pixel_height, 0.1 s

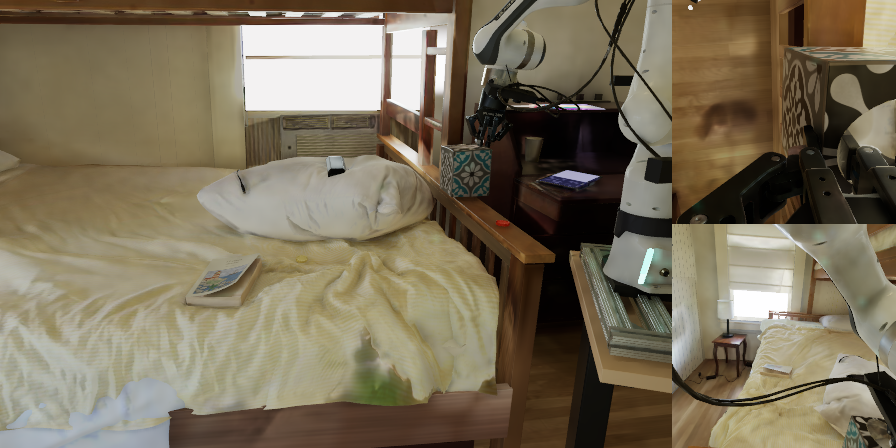R 418 275 1544, -16 99 -5, -98 -16 -10, 17. Camera 590, 0 31 95, 100 -1 0

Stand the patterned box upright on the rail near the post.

R482150313501500500499
